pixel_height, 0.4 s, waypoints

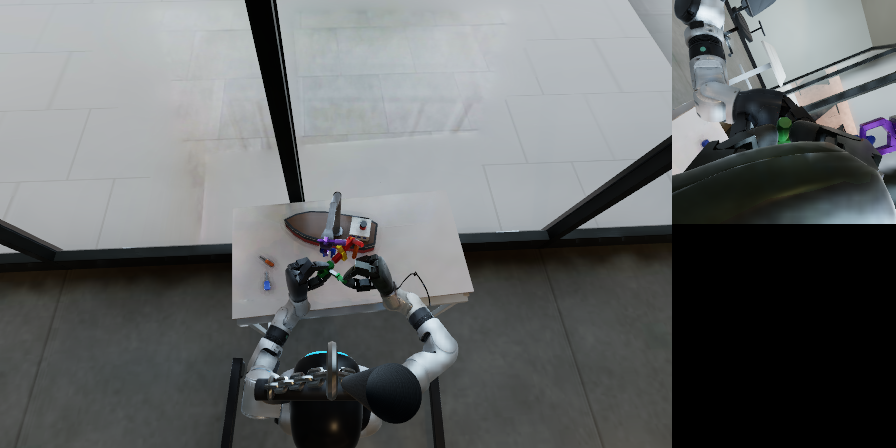R 33 848 241, -99 2 -14, -8 -92 38, 9, tips -28 78 129, -22 88 127, -57 44 58. L -14 874 275, 92 -16 37, -26 -93 26, 24, tips 23 62 121, 23 90 125, 50 34 46. Camera 1100, 1 91 42, 100 -1 0

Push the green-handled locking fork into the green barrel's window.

R344277250501501499491i500500500 L327268226500500500476i500501500
